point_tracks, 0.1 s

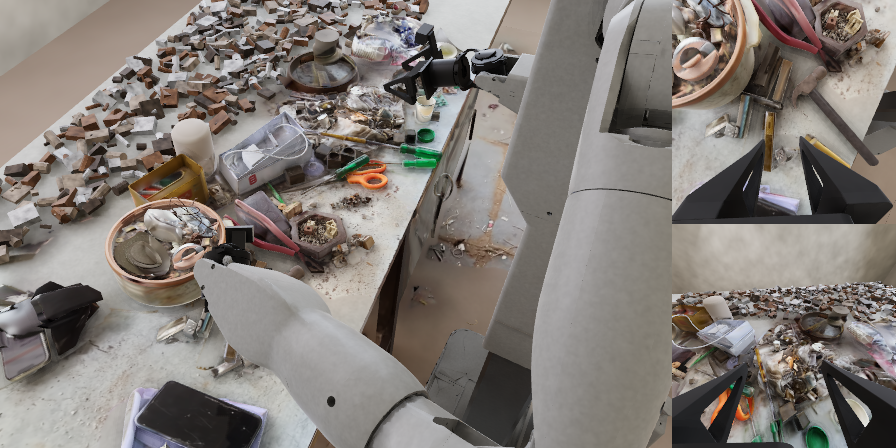R 136 -325 1252, -81 -9 58, 49 -65 58, 89. L -152 126 955, -4 28 96, 100 -3 5, 43. Camera 904, 0 -67 -74
0: (448.6, 73.0, 1.183)
1: (387.2, 89.0, 1.220)
2: (408.4, 64.1, 1.284)
10: (236.1, 286.6, 0.840)
11: (264.3, 298.6, 0.957)
12: (226.7, 299.8, 0.954)

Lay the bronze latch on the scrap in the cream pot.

10: (219.7, 291.0, 0.836)
11: (252.6, 310.7, 0.946)
12: (216.6, 309.5, 0.948)
